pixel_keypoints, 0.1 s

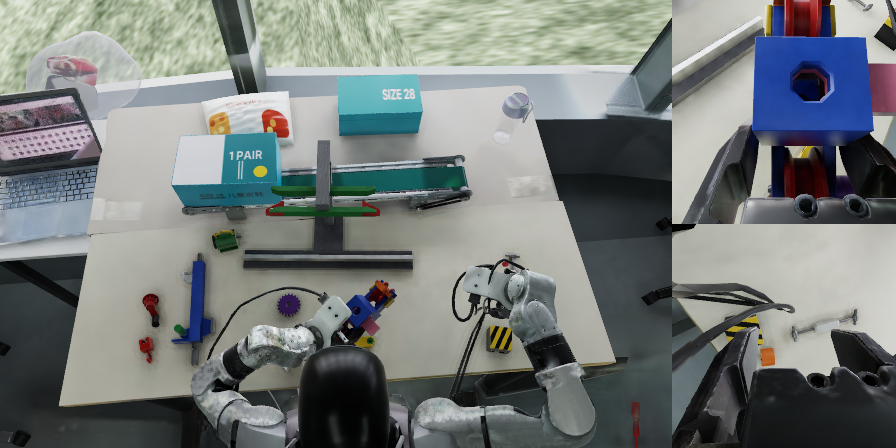R 317 145 932, 1 23 97, 30 -93 21, 51. L 38 197 978, 68 -15 72, 62 64 -45, 50. Camera 1063, -2 -45 -90

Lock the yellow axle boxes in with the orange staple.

R693607504659641503675588504 L488672505531650519521636499
